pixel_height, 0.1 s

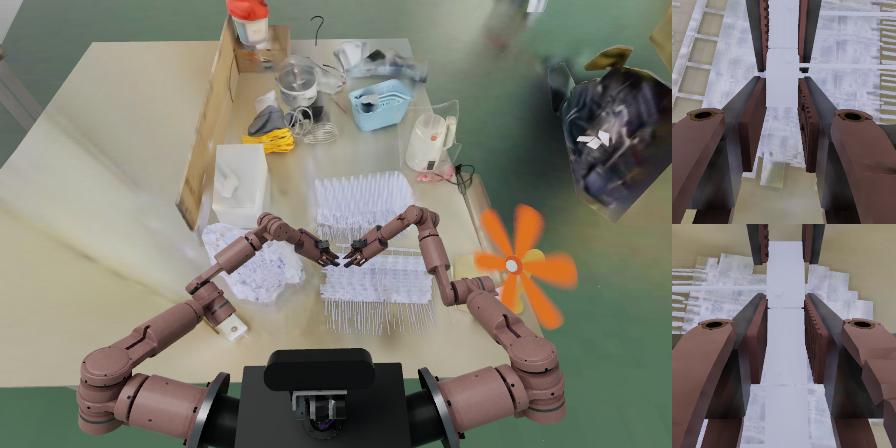R 38 1165 642, -58 81 -5, -7 1 100, 18. L -5 1152 639, 61 79 4, 8 -1 -100, 18. Camera 1267, 0 82 57, 100 0 0

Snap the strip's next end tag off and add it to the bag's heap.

R346262103500499500492 L335261115500500500491
